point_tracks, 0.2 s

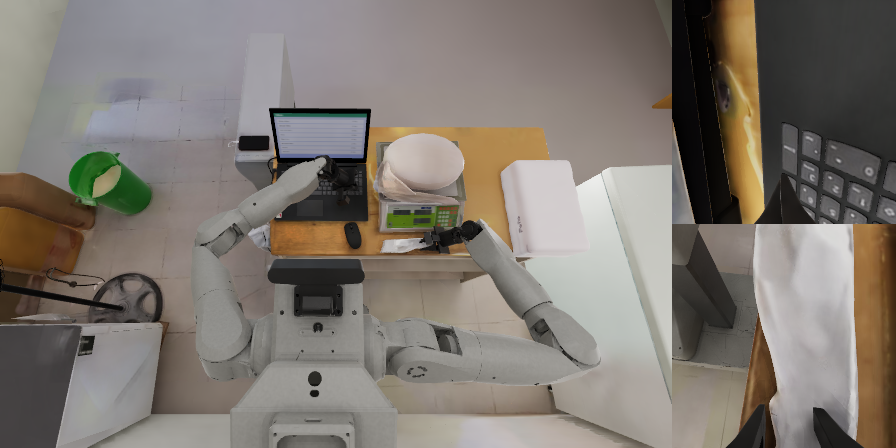R 335 86 1263, -66 30 69, -13 -95 29, 23. L 80 -149 1305, 61 25 76, -80 18 58, 0. Camera 1338, 0 -30 -95
0: (449.8, 237.7, 1.180)
1: (423.3, 251.6, 1.257)
2: (421.0, 240.8, 1.270)
10: (338.0, 176.1, 1.214)
11: (353.9, 187.5, 1.311)
12: (358.0, 186.3, 1.299)

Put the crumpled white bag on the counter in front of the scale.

0: (450.6, 237.1, 1.186)
1: (424.2, 250.5, 1.264)
2: (422.1, 241.3, 1.275)
10: (337.7, 176.5, 1.216)
11: (353.6, 187.9, 1.312)
12: (357.8, 186.6, 1.301)
